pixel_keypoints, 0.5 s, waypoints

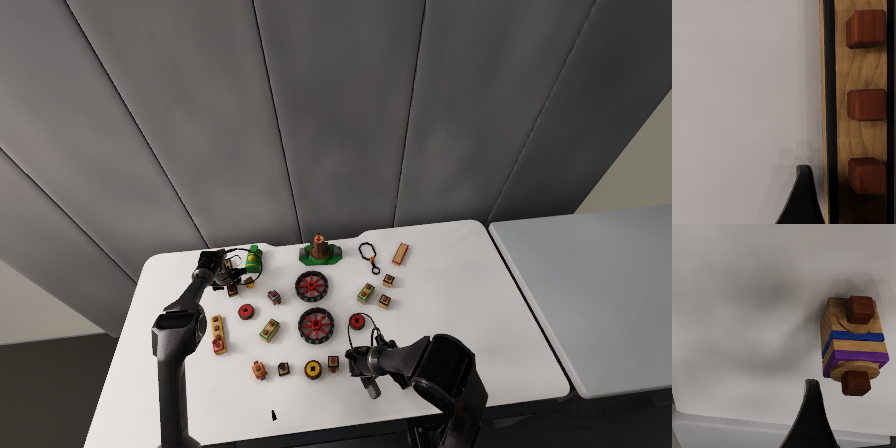R 186 382 898, 56 33 76, -42 -68 60, 45. L -373 210 1129, -7 46 89, 93 -29 22, 45. Camera 1007, -3 -65 -76

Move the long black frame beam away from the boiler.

R547703500573722497559686503 L387572510406583511385593509
